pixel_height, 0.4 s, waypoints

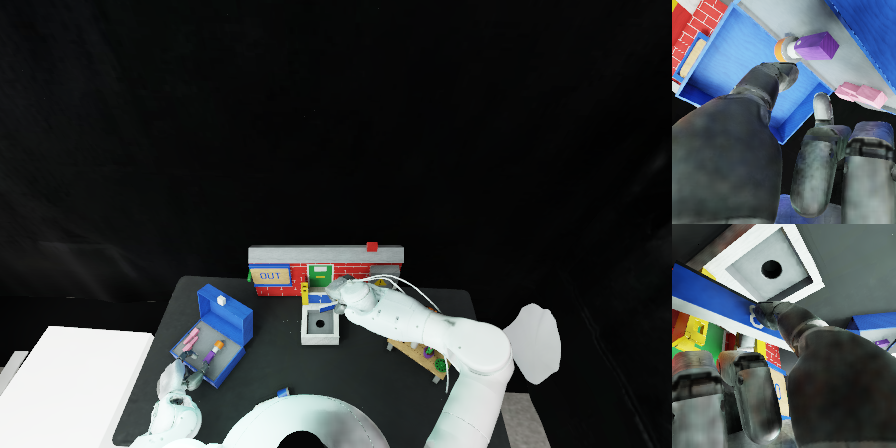R 25 992 563, 0 100 8, 20 8 -98, 7, tips -46 -84 194, -45 -98 193, -26 -72 102, -8 -80 92, 10 -88 83. L -402 1094 417, 31 68 66, -89 -4 45, 25, tips -44 80 192, -44 114 192, -23 77 100, -6 82 91, 13 89 80. Camera 1183, 2 73 68, 100 -3 0

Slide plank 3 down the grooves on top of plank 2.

R320280209500519501493t500500500 L200360089r500500500
